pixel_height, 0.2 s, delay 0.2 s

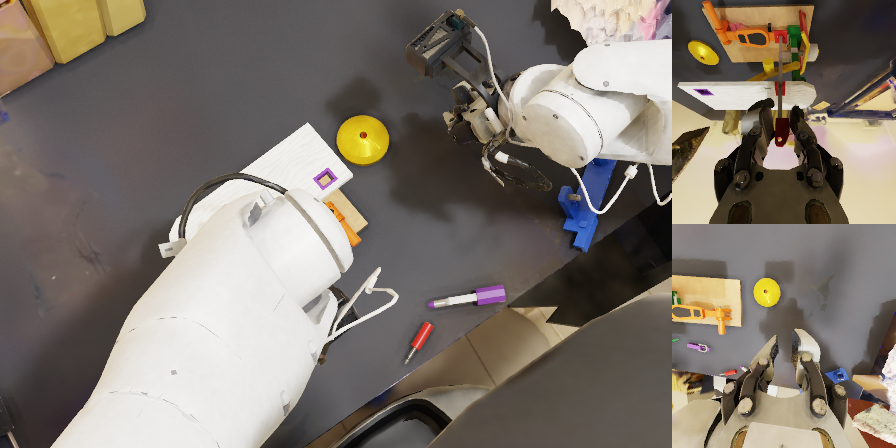R 147 824 367, -35 87 36, 72 0 70, 18. L -105 745 184, -24 93 28, -78 -1 -63, 20. Camera 1001, 0 96 27, 100 0 0

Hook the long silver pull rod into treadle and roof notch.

R457113177500500500501 L234241258499500497512
